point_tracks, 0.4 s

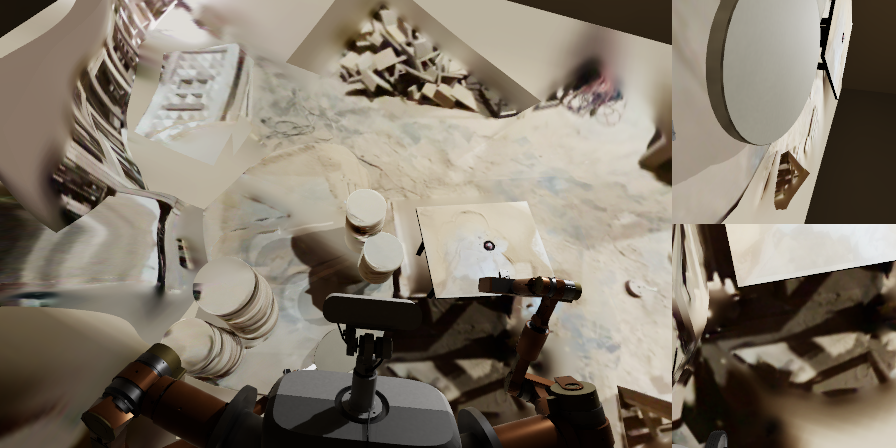R 518 210 1225, -1 19 98, 99 11 -1, 84. L -96 517 1298, 72 -29 63, 34 -65 -68, 84. Camera 1495, 2 -50 -87
0: (511.9, 287.2, 1.108)
1: (478.7, 286.4, 1.226)
2: (510.5, 289.9, 1.225)
10: (280.2, 393.0, 1.223)
11: (312.7, 367.3, 1.263)
12: (304.2, 378.8, 1.334)

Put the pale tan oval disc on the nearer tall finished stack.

10: (281.3, 393.7, 1.239)
11: (313.5, 368.2, 1.275)
12: (306.0, 378.9, 1.348)
